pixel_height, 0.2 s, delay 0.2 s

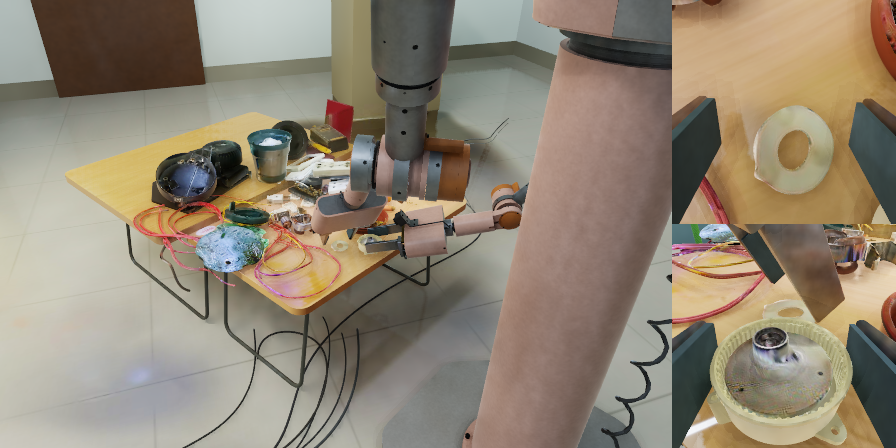R 80 624 931, -95 27 13, 13 0 99, 52. L 2 626 951, -19 84 50, 94 0 35, 55. Camera 653, 0 53 85, 100 0 0

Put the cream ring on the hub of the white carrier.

R374241026500500499495 L337243013500501501501
